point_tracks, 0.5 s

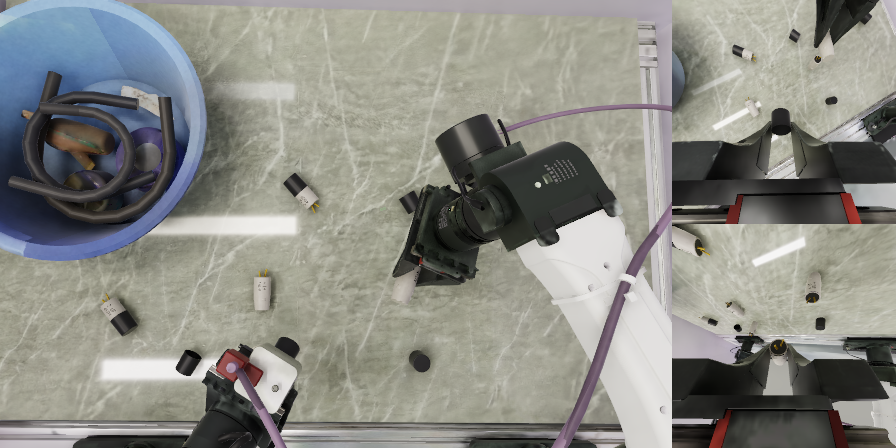R 98 61 553, -30 27 91, 90 40 18, 26. L -66 162 493, 42 -57 70, 87 46 -14, 30. Camera 701, 3 -10 -99
0: (462.8, 250.6, 0.443)
1: (394.7, 263.5, 0.549)
2: (425.3, 277.0, 0.557)
10: (216.2, 460.7, 0.409)
11: (298.1, 372.6, 0.489)
12: (261.7, 350.7, 0.496)

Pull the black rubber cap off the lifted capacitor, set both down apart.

0: (520.1, 287.3, 0.516)
1: (477.7, 293.5, 0.633)
2: (490.9, 293.3, 0.633)
10: (172.3, 348.9, 0.442)
11: (212.1, 331.9, 0.562)
12: (203.5, 319.6, 0.562)
